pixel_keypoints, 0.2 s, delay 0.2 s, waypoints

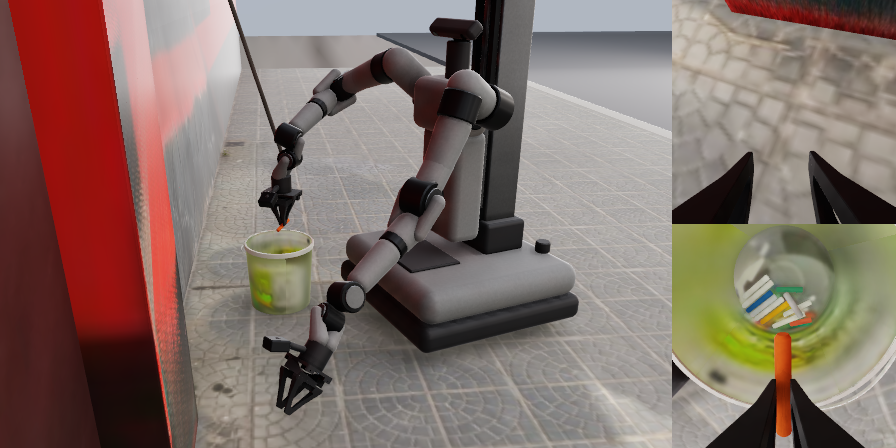R -153 -7 1870, 1 95 33, -94 -11 34, 9. L -98 353 1271, -51 83 -22, -48 -7 87, 35. Base. Camera 876, 0 -94 -34

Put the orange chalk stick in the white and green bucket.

R446451506451511506445510505 L482690500444764498455776502
